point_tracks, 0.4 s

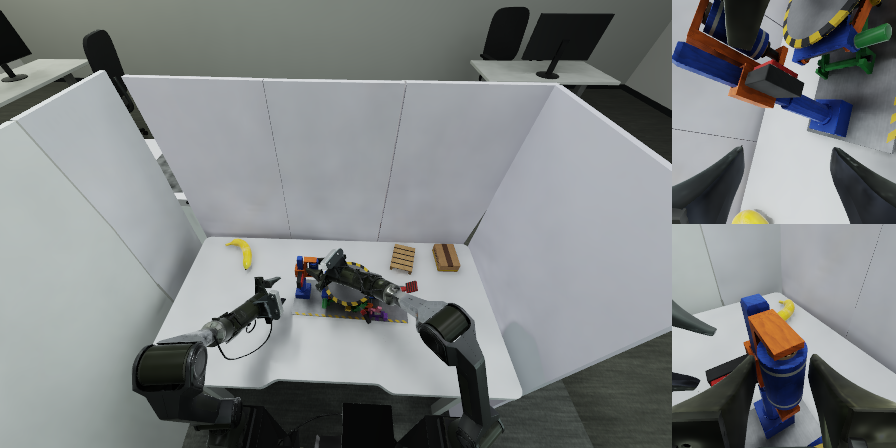R -74 140 904, -81 -16 56, 53 -60 60, 41. L -187 217 893, 44 -26 86, 19 96 19, 69. Camera 944, 0 -68 -73
0: (343.6, 275.6, 0.836)
1: (308.3, 272.5, 0.885)
2: (319.0, 259.8, 0.922)
10: (253.5, 309.1, 0.790)
11: (282.3, 302.2, 0.901)
12: (276.0, 277.4, 0.884)

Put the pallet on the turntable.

0: (358.9, 280.5, 0.794)
1: (321.0, 276.5, 0.843)
2: (331.6, 263.1, 0.879)
10: (253.5, 309.0, 0.790)
11: (282.3, 302.2, 0.901)
12: (275.9, 277.2, 0.884)
